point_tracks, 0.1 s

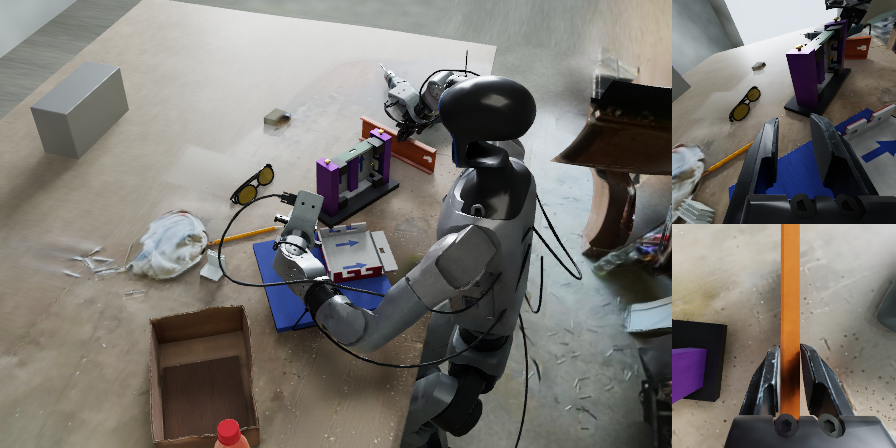R 160 -211 1725, -39 43 81, 66 -49 57, 16. L -63 -21 1395, 9 -48 87, 95 30 6, 24. Camera 1047, 0 -75 -66
0: (426.4, 108.9, 1.627)
1: (397.6, 139.9, 1.715)
2: (406.6, 133.7, 1.735)
10: (295.2, 244.4, 1.291)
11: (314.8, 216.9, 1.397)
12: (293.1, 210.0, 1.394)

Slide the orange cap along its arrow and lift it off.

0: (426.7, 108.7, 1.627)
1: (396.3, 141.1, 1.711)
2: (408.5, 132.8, 1.739)
10: (295.3, 244.5, 1.291)
11: (314.7, 216.9, 1.397)
12: (293.3, 210.1, 1.394)
